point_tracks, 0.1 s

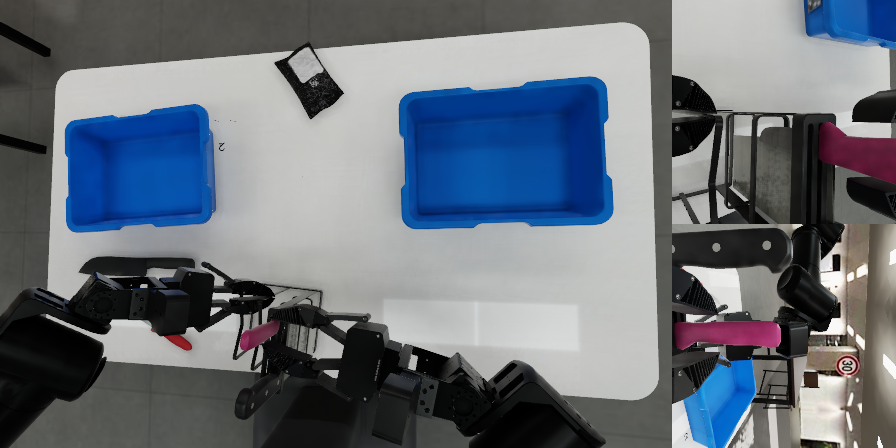R -78 141 479, -95 -19 26, 20 -98 1, 33. L -120 121 618, 81 11 58, -11 99 -3, 2. Camera 702, -18 -4 -98
0: (365.2, 358.2, 0.448)
1: (272.3, 351.8, 0.479)
2: (280.7, 311.7, 0.480)
10: (190.8, 296.4, 0.549)
11: (263.9, 302.6, 0.618)
12: (265.4, 289.5, 0.618)

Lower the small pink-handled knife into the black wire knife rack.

0: (366.3, 357.8, 0.446)
1: (272.7, 351.5, 0.476)
2: (281.3, 310.7, 0.477)
10: (190.7, 296.2, 0.549)
11: (263.9, 302.0, 0.618)
12: (265.3, 290.1, 0.618)
